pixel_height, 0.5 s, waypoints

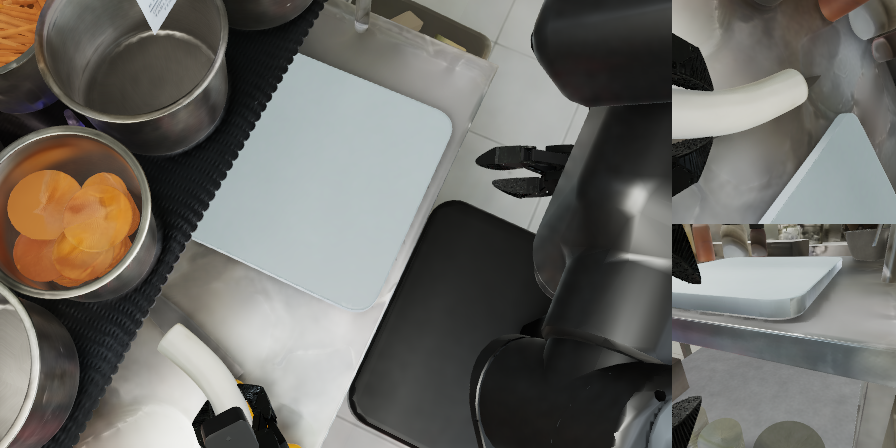R 221 1017 366, -88 46 12, 46 89 -5, 95. L -149 937 18, -37 72 59, 88 7 46, 40. Camera 1017, 0 96 27, 100 0 0

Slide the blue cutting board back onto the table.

R473176000500500500499 L267263083499502500460
